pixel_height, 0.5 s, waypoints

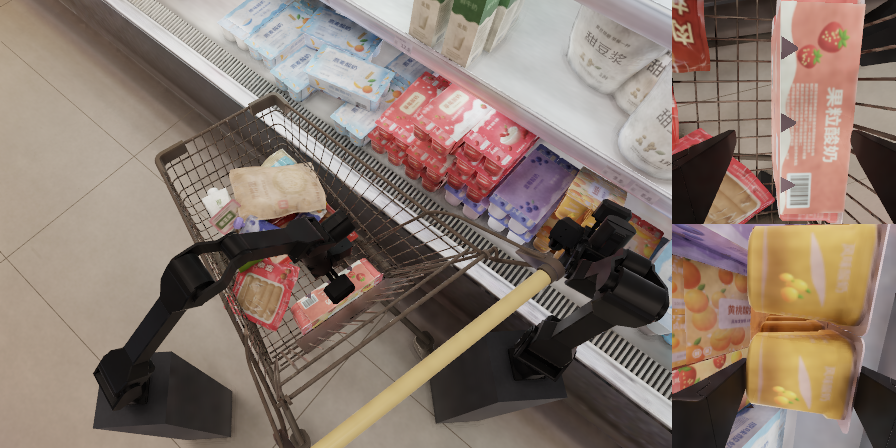R 596 993 479, 47 51 72, 27 -86 43, 61. L -18 1106 394, 21 98 -2, 58 -14 -80, 82. Camera 1206, 0 90 44, 100 0 0

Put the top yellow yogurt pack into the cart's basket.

R602222276502499499460 L327278100500500500499
